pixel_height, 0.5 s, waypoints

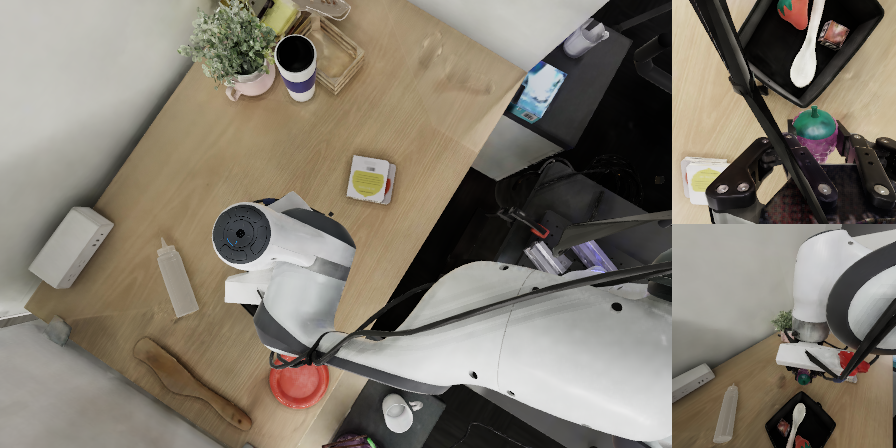R -114 759 19, -2 100 -2, -100 -2 8, 42. Camera 902, 0 100 8, 100 0 0

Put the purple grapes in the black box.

R300285151501479499460
